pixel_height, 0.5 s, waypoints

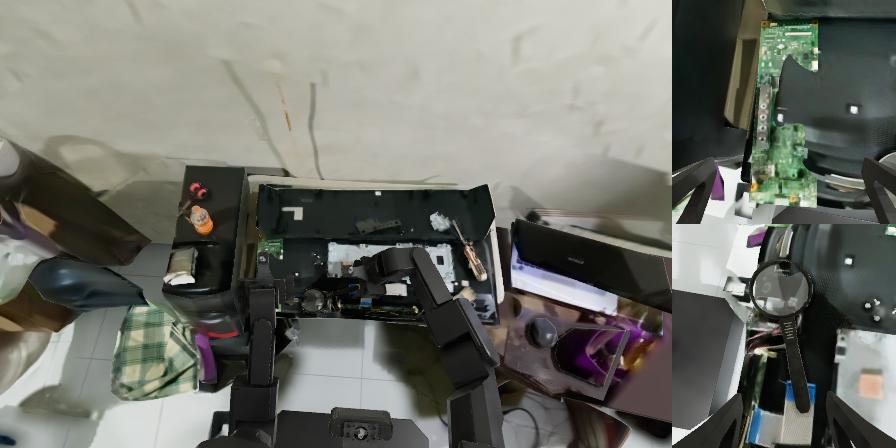R 58 1180 418, -56 82 -7, -13 0 99, 57. L -183 1166 419, -9 83 56, 100 6 7, 99. Camera 1254, 1 89 46, 100 -1 0

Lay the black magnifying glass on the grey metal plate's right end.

R343283079502480493493 L268282090493499501499
